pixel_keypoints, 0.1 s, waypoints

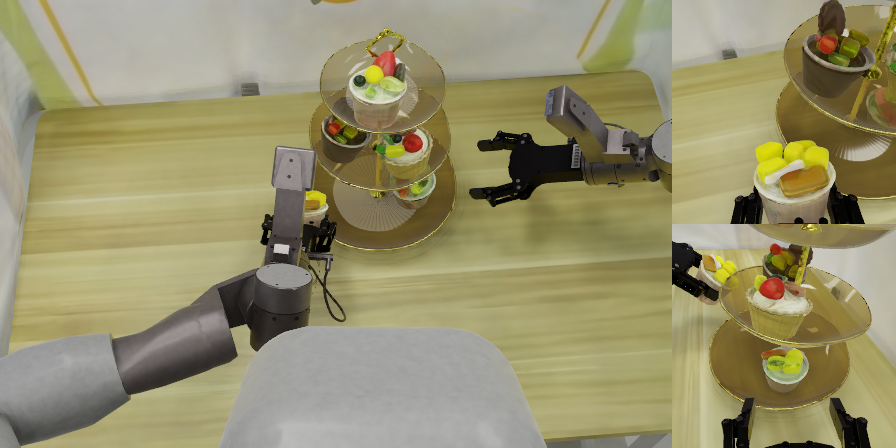R 202 -75 1148, -87 4 50, 21 -87 44, 70. L -45 -4 1117, 9 -37 93, 99 11 -5, 53. Camera 1047, 0 -52 -85

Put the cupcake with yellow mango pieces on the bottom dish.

R733409500642462499650376501 L479603499508524489483517488
